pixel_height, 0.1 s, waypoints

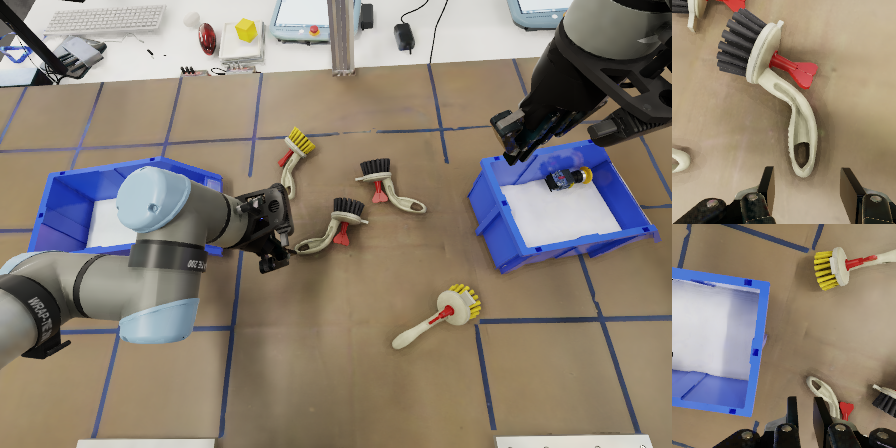R 221 373 265, 0 100 0, -95 0 -32, 14. L -128 596 234, 33 93 18, 21 12 -97, 48. Camera 687, -5 91 41, 100 6 0

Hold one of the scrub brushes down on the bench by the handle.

R518153314499502500499 L305246026505499505501
